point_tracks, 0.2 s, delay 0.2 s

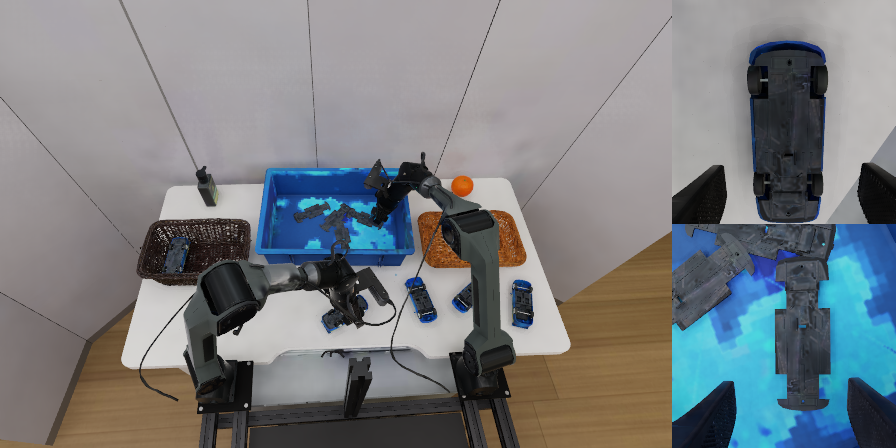R 125 -37 1154, -34 42 84, 41 -74 54, 61. L 22 218 976, 6 52 85, 52 71 -47, 71. Camera 1018, 0 -55 -84
0: (394.7, 193.1, 1.053)
1: (371.7, 221.7, 1.132)
2: (380.9, 202.9, 1.175)
10: (342.1, 290.3, 0.874)
11: (353.6, 321.8, 0.954)
12: (335.3, 293.3, 0.997)

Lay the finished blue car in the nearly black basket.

0: (395.1, 189.3, 1.045)
1: (371.2, 217.2, 1.126)
2: (381.1, 198.0, 1.168)
10: (342.1, 289.2, 0.872)
11: (354.5, 320.8, 0.952)
12: (335.8, 292.0, 0.997)
